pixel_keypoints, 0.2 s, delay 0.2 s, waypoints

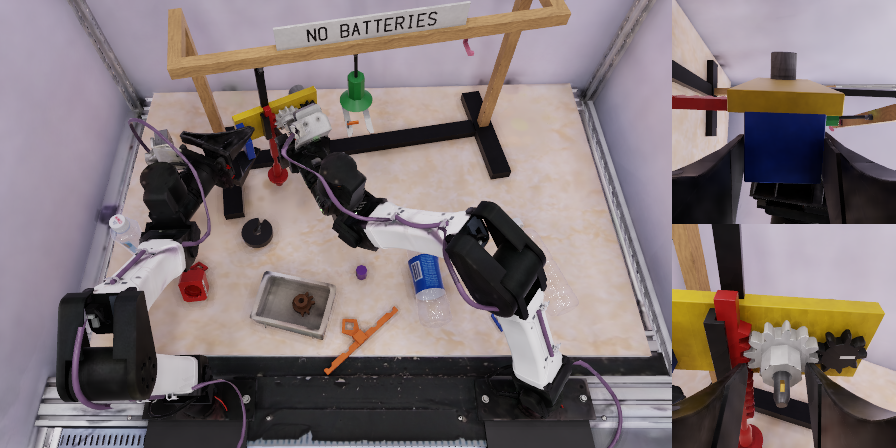R -86 -180 905, -46 -84 29, 89 -44 15, 42. L -161 -151 887, 43 -80 42, -3 -48 -88, 51. Camera 960, -4 -49 -87

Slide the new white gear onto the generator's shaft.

R497468483452397482485375483 L377452500410369522413383479
